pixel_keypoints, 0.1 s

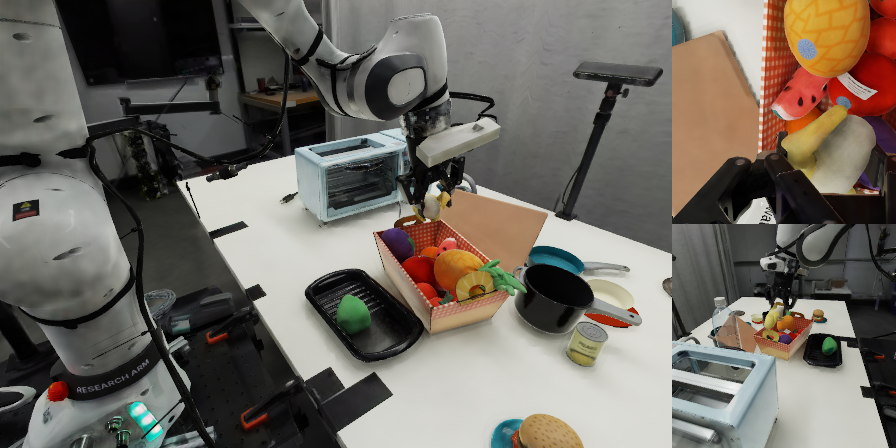R 203 -34 688, 25 81 53, -91 38 -15, 56. Camera 503, -4 -87 -49

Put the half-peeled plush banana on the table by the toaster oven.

R590388498604465493589475502
